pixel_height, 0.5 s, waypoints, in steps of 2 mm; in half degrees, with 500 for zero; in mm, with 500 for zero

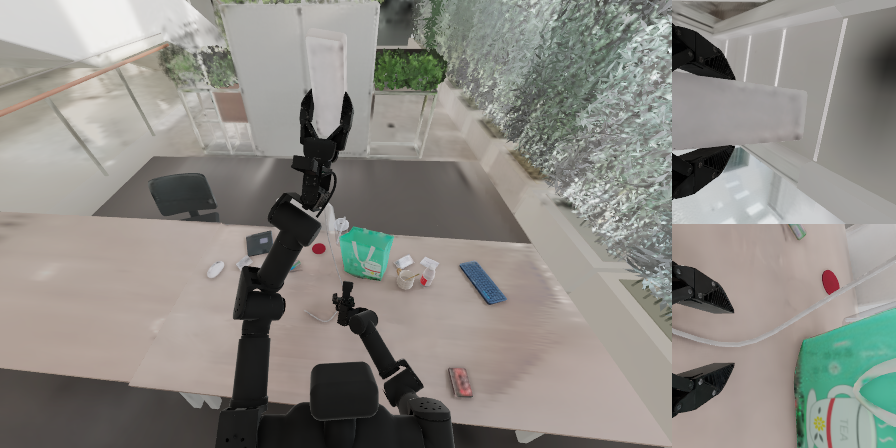R 31 1231 664, -4 70 71, 99 15 -9, 61. L -16 205 628, 16 -81 57, 96 0 -27, 76. Camera 1299, -1 71 70, 100 1 0

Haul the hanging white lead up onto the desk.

R344294019500499499459 L330092547500500500479
